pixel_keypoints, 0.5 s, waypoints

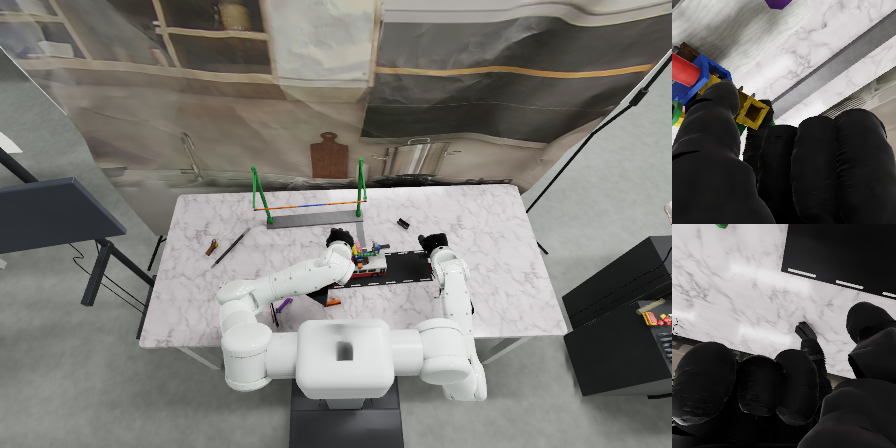R 331 101 1387, -36 41 84, -28 81 -51, 36, tips -4 -138 200, -10 -171 191, -12 -132 120, 20 -127 119, 24 -145 107. L 27 95 1347, 22 49 85, -17 -84 52, 16, tips -7 144 206, -4 163 190, -15 134 118, 3 130 110, 11 131 104. Camera 1382, -2 -52 -85

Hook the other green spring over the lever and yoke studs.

R639536554623539554616558554t498502501i499498501r500500500 L500516500506534498508542502t500500500i500500500r500500500
